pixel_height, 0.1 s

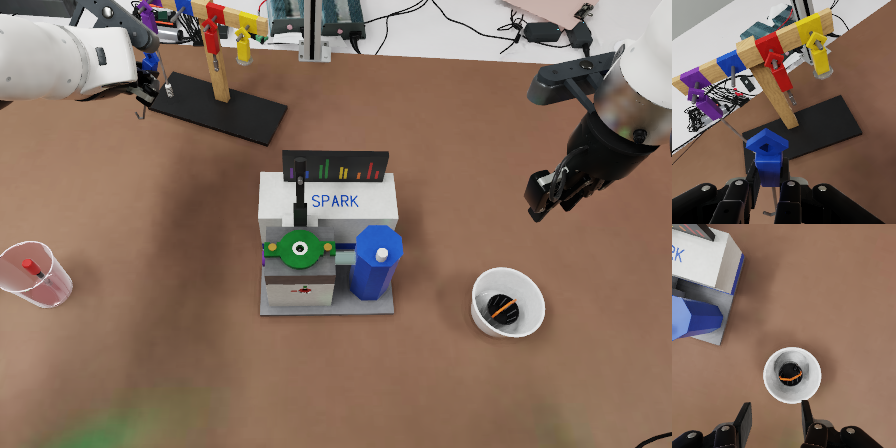R 321 523 332, 0 100 0, 93 0 36, 46. L -269 573 592, 20 68 71, 80 31 -51, 20. Camera 848, 6 87 49, 100 -7 0

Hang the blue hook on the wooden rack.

R552207325500500500499 L158054252499485479480
